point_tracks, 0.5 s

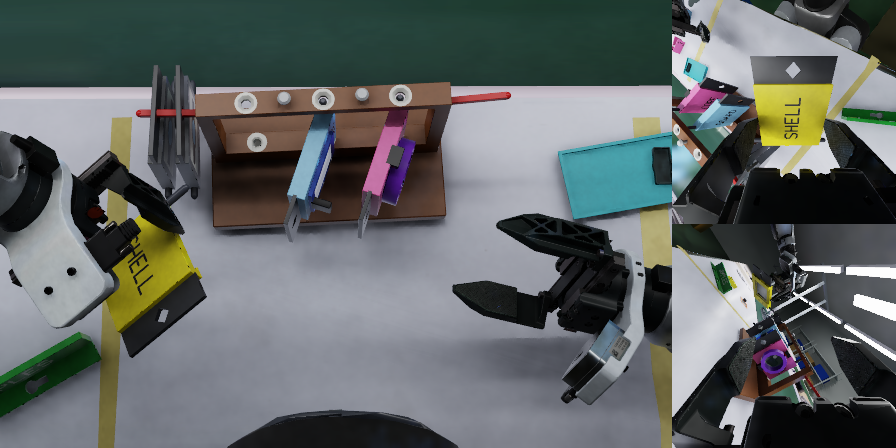R 111 28 728, -96 -24 -16, 27 -57 -78, 81. L -147 28 729, 50 39 77, -77 61 19, 72. Camera 847, -1 -22 -98
0: (637.3, 299.9, 0.748)
1: (462.3, 298.0, 0.767)
2: (516.8, 223.4, 0.689)
10: (11.0, 195.4, 0.637)
11: (89.5, 300.2, 0.738)
12: (180.8, 224.1, 0.721)

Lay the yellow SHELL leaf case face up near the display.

0: (634.5, 314.2, 0.735)
1: (457.4, 325.9, 0.736)
2: (520.7, 231.5, 0.671)
10: (85.9, 200.9, 0.630)
11: (209.1, 297.8, 0.707)
12: (253.2, 248.4, 0.693)
